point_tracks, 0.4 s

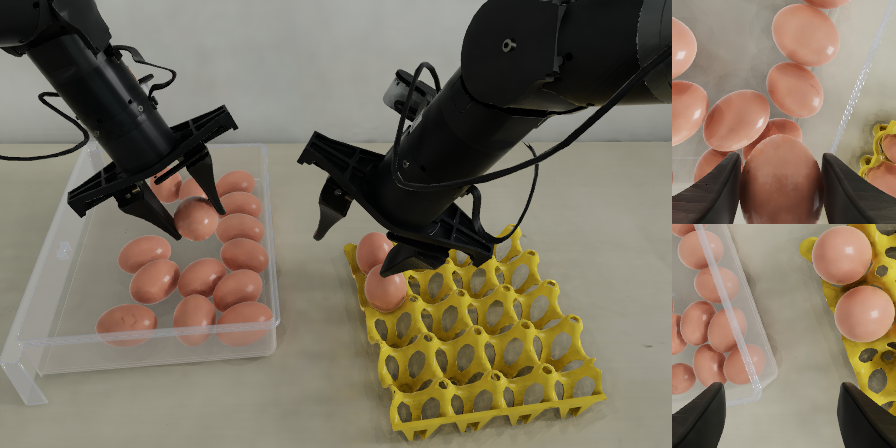R 20 16 463, -40 49 77, 86 50 13, 59. L -143 -11 536, 36 69 63, 86 -51 7, 42. Camera 457, 1 -75 -66
0: (435.1, 161.3, 0.371)
1: (319.7, 219.4, 0.458)
2: (397.9, 264.6, 0.469)
10: (119.4, 114.0, 0.461)
11: (220.1, 197.0, 0.538)
12: (166.0, 228.3, 0.534)

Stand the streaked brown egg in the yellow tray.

0: (452.6, 170.4, 0.350)
1: (296.9, 204.5, 0.415)
2: (371.4, 250.1, 0.453)
10: (161.4, 166.0, 0.414)
11: (284.7, 218.8, 0.491)
12: (264.5, 271.9, 0.464)
